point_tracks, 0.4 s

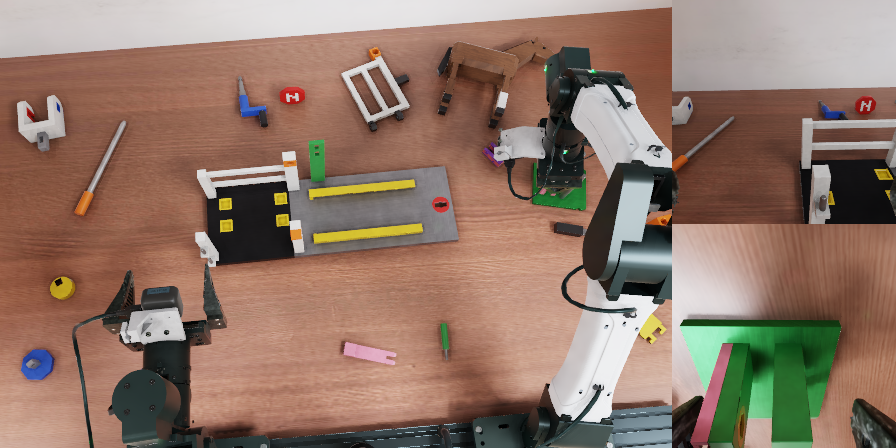R 376 -93 954, 24 34 91, 13 -94 31, 69. L -223 71 739, -11 -90 42, 99 -8 8, 96. Camera 910, 1 -33 -94
0: (564.2, 136.5, 0.845)
1: (554.6, 193.7, 0.940)
2: (555.0, 146.8, 0.968)
10: (166.7, 368.4, 0.688)
11: (212.7, 273.5, 0.744)
12: (123.9, 281.3, 0.734)

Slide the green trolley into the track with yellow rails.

0: (561.6, 145.6, 0.862)
1: (552.7, 201.8, 0.956)
2: (552.8, 156.3, 0.985)
10: (166.7, 368.4, 0.688)
11: (212.7, 273.5, 0.744)
12: (123.8, 281.2, 0.734)
